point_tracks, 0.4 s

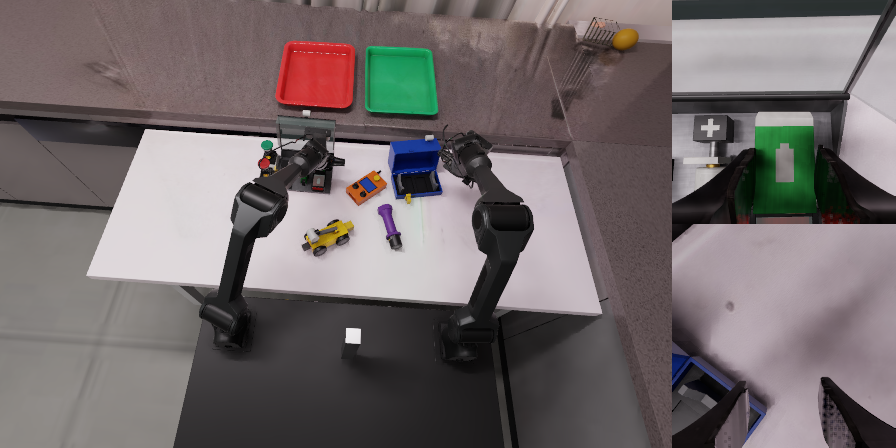R 379 -151 1086, 27 15 95, 70 64 -30, 40. L -50 -199 1153, 3 -9 100, 99 10 -2, 34. Camera 995, 2 -46 -89
0: (463.7, 161.7, 0.972)
1: (453.2, 168.3, 1.095)
2: (469.1, 180.2, 1.077)
10: (317.6, 158.6, 1.034)
11: (328.8, 163.0, 1.153)
12: (312.2, 161.3, 1.154)

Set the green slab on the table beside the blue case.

0: (463.7, 161.7, 0.972)
1: (453.1, 168.3, 1.095)
2: (469.2, 180.4, 1.077)
10: (319.8, 167.7, 0.990)
11: (326.6, 170.5, 1.109)
12: (320.2, 169.7, 1.109)
